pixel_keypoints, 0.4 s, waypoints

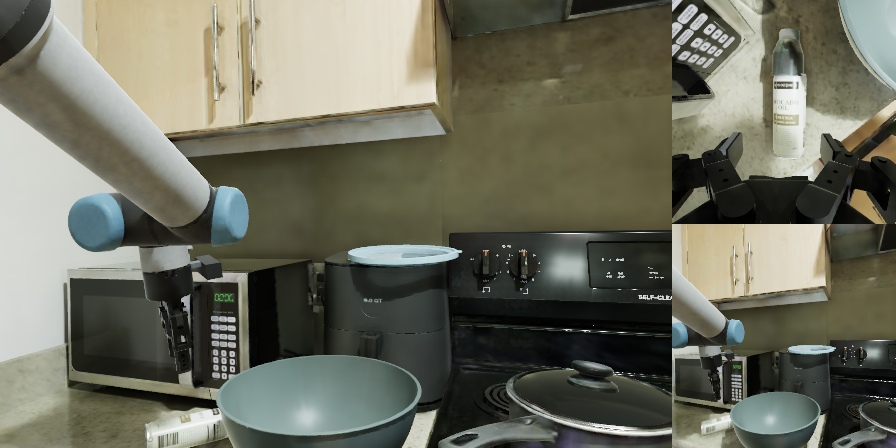R -262 223 744, 9 99 13, 47 7 -88, 70. Camera 368, -2 -100 0

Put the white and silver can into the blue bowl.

R350661512351748508362782504
